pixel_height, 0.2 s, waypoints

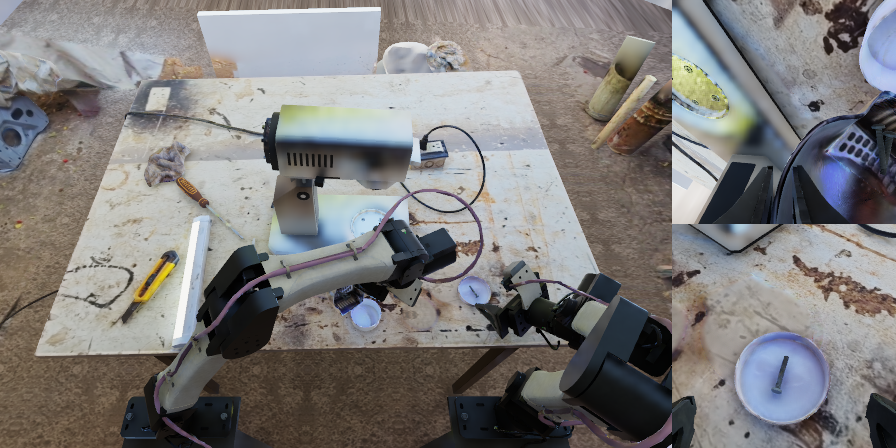R 322 798 340, -52 58 62, 77 0 64, 87. L 51 737 373, -21 86 46, -49 32 -82, 10. Camera 856, -2 84 55, 100 2 0

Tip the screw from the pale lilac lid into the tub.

R495295058500500500500 L364267122513509523490
